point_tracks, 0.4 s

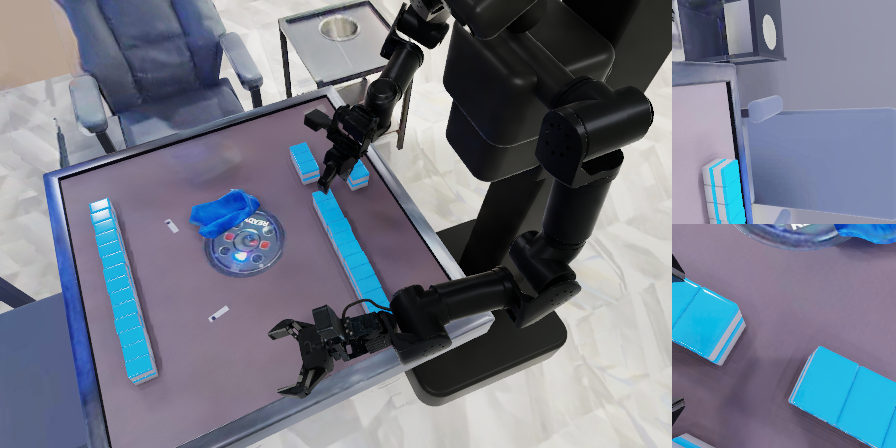R -8 -106 1327, -24 63 74, 62 -48 61, 77. L -130 271 951, -94 32 6, -23 -78 58, 107. Camera 1116, 0 -57 -82
0: (344.4, 151.0, 1.238)
1: (321.5, 192.4, 1.297)
2: (344.3, 176.6, 1.356)
10: (327.3, 346.9, 0.944)
11: (263.2, 335.9, 0.988)
12: (273.2, 398.9, 0.915)

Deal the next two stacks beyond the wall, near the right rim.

0: (337.8, 159.3, 1.227)
1: (310.9, 195.1, 1.296)
2: (343.1, 190.3, 1.335)
